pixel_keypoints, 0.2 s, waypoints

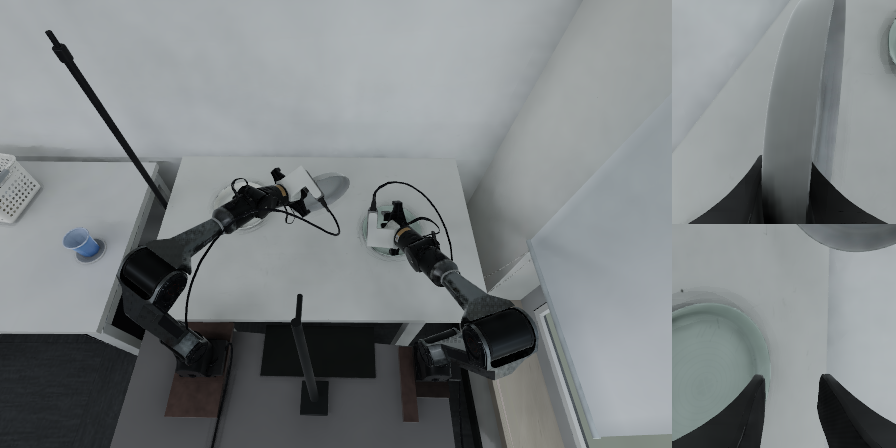R 138 -12 960, -24 -35 90, 1 -93 -36, 28. L -89 -95 965, 39 -21 89, 59 80 -7, 13. Camera 964, 1 -53 -85

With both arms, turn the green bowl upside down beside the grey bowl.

R575527511561522513560500523 L444463499469454497466444494
